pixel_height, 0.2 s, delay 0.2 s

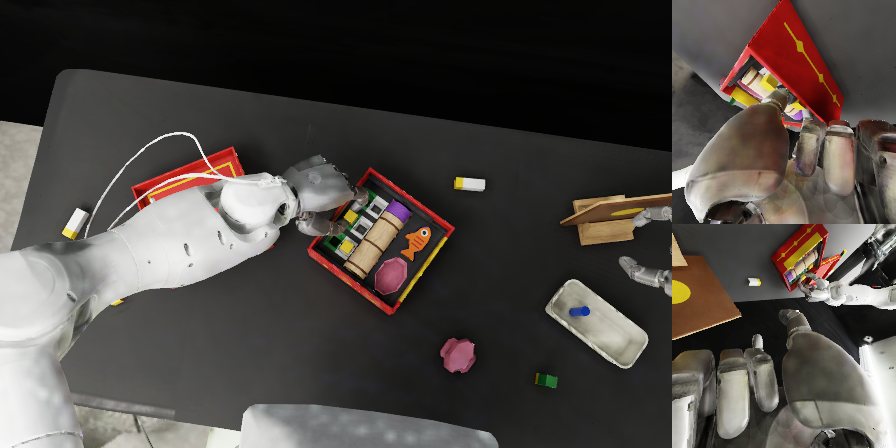R 408 791 124, -59 77 26, -41 0 -91, 47, tips -54 -66 198, -50 -123 198, -26 -77 96, -8 -80 90, 10 -87 79. L 23 965 199, 34 92 -16, 52 -4 85, 15, tips -44 84 190, -43 107 192, -25 79 99, -6 81 93, 14 87 84. Camera 1030, 0 98 19, 100 0 0

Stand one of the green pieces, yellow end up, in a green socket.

R636244238500500500502t500500500i500501500r500500500 L350217064500500500514t498495502i499504501
